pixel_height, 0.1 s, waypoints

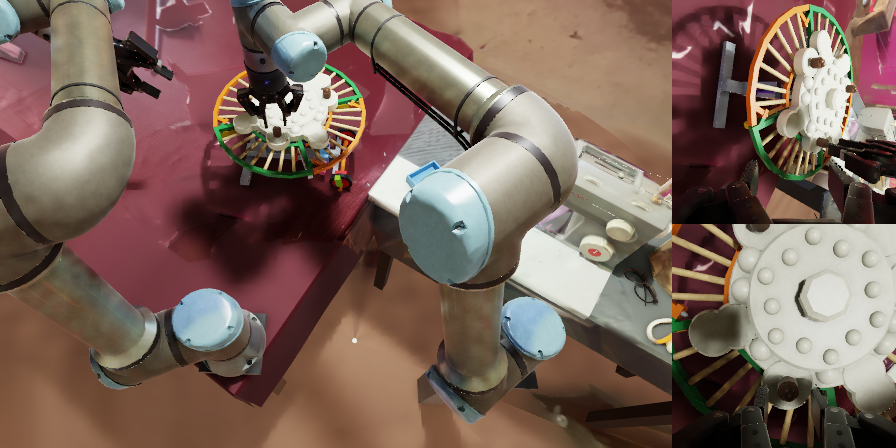R -145 703 638, -2 100 2, 99 2 12, 38. L -375 624 670, 71 71 -2, 71 -70 5, 60. Camera 975, -1 88 47, 100 1 0

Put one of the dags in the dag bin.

R276125256500499500499 L162084351500500500501
